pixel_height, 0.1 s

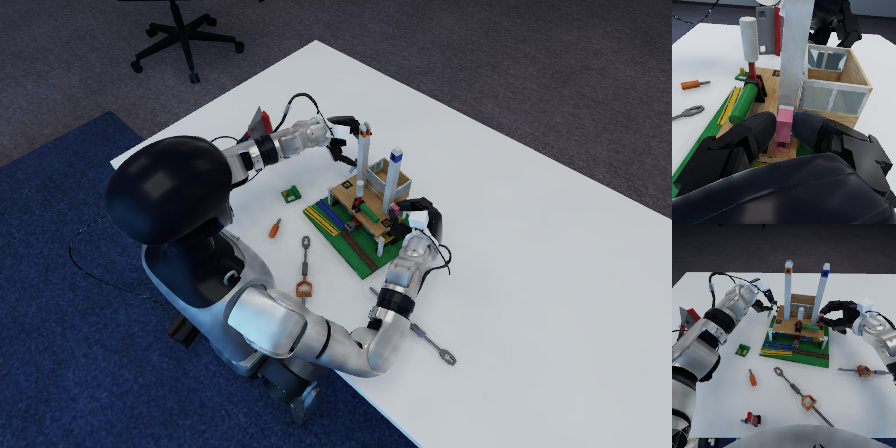R 123 694 533, -67 25 70, 71 -7 70, 11, tips -12 75 127, -12 94 124, -49 43 59. L 49 708 701, 47 82 -34, 73 -14 67, 24, tips 7 66 126, 8 97 132, 46 40 57. Camera 794, 0 81 58, 100 0 0

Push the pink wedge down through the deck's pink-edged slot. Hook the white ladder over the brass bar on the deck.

R395213095500500500489i500500500 L357159087500500500476i500500500
